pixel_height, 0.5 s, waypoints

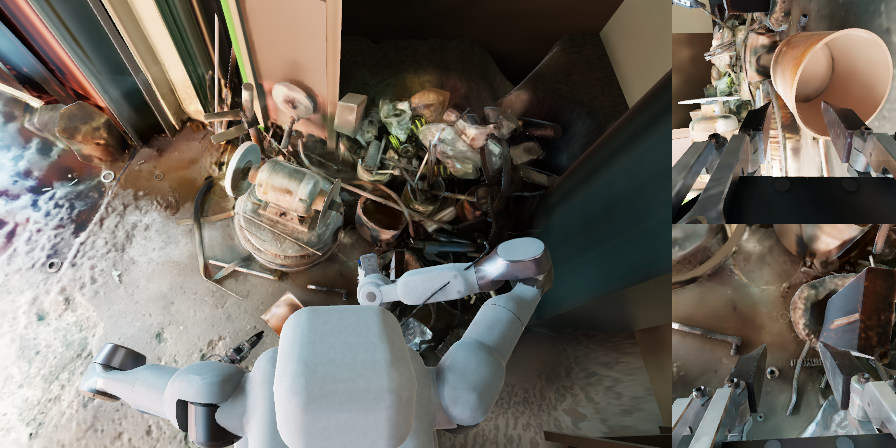R 139 1259 358, 8 91 40, 98 -15 15, 44. L -228 1372 183, 69 26 68, -18 97 -18, 41. Camera 1503, 2 92 40, 100 -2 0

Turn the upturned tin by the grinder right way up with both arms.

R372276243500500500501 L273323116500496500501
